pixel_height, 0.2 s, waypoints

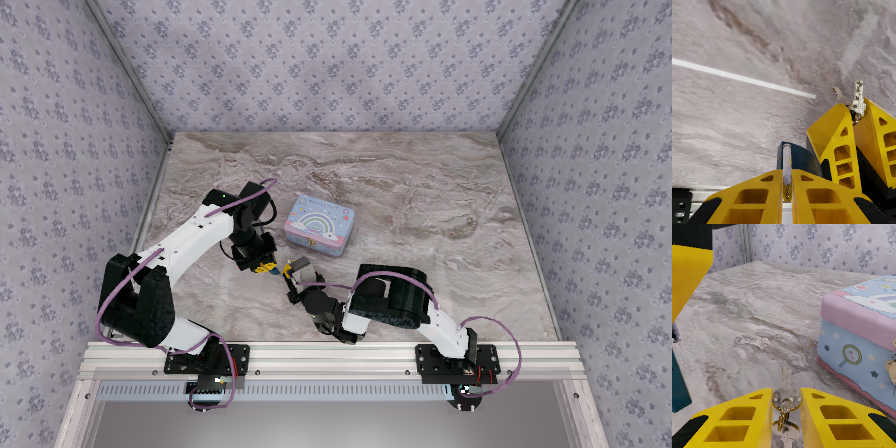R -116 888 388, -52 11 85, 85 0 53, 14. L -171 839 368, 25 96 -12, 91 -19 36, 4. Camera 945, 0 86 50, 100 0 0

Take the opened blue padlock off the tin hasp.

R293267054498501498494 L266261111506500501496
